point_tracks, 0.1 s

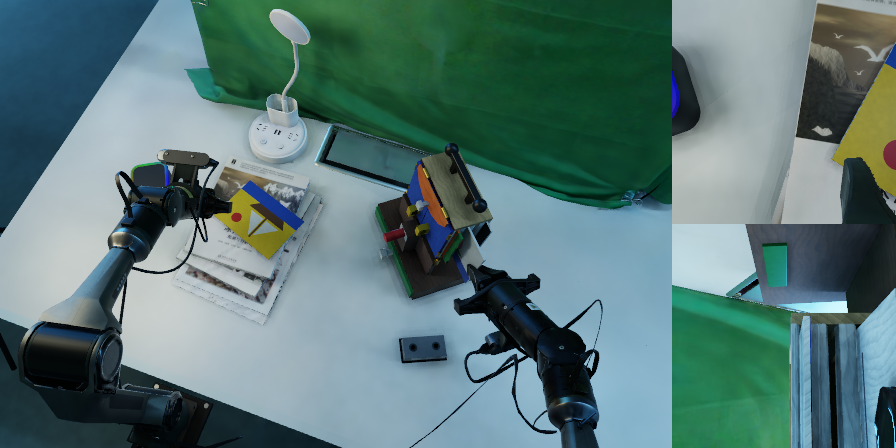R 237 81 885, -30 -45 84, -94 27 -19, 4. L -252 -47 992, 9 -9 99, 99 15 -7, 21. Camera 1020, 0 -42 -91
0: (515.7, 313.3, 0.784)
1: (480.5, 269.6, 0.887)
2: (468.1, 273.6, 0.883)
10: (180.5, 202.6, 0.873)
11: (215.0, 200.9, 0.990)
12: (194.3, 197.8, 0.993)

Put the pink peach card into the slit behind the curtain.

0: (512.4, 307.8, 0.787)
1: (477.0, 265.1, 0.890)
2: (466.6, 268.3, 0.886)
10: (180.6, 202.6, 0.873)
11: (214.8, 200.8, 0.991)
12: (194.7, 197.8, 0.994)
